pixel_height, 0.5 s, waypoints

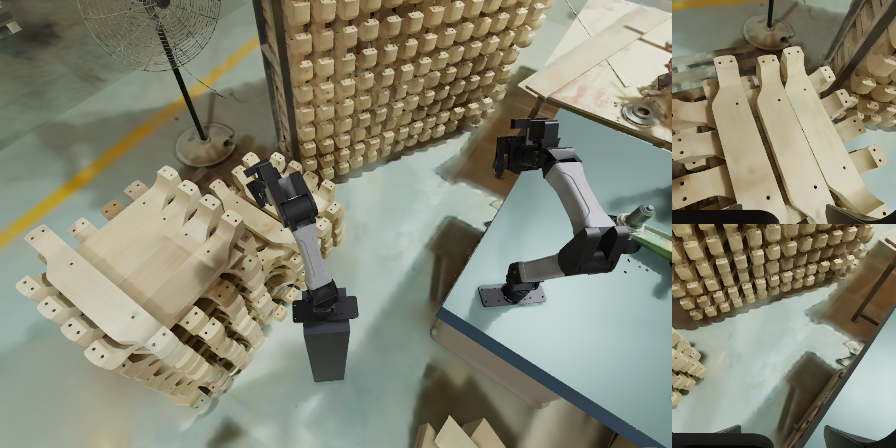R 536 876 775, -4 67 74, 100 -1 7, 74. L -231 1121 840, -30 68 67, 83 -17 54, 73. Camera 1109, 1 84 54, 100 -1 0

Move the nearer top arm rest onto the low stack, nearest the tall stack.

R506166233500500500500 L288193074479513505501
